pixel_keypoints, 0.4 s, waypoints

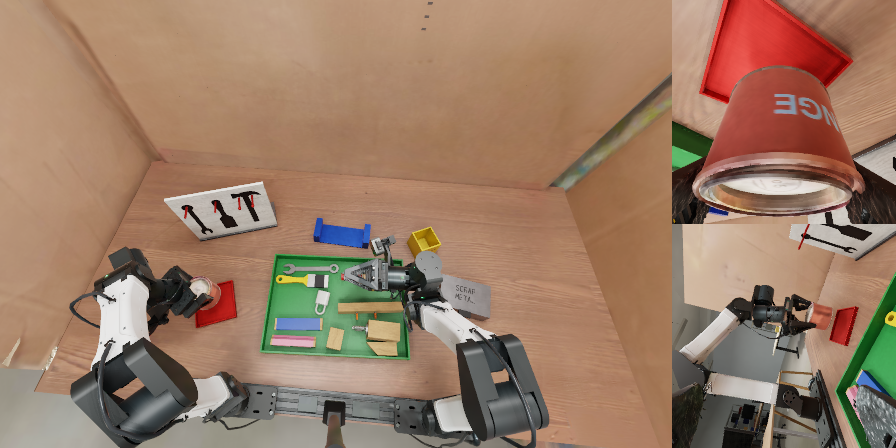R 30 125 693, -100 -5 2, 1 25 97, 96. L -372 182 776, 23 22 95, -71 -62 32, 78. Camera 881, 1 -48 -87

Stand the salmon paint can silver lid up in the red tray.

R561580500513573494512578504 L338608527365597514377618530
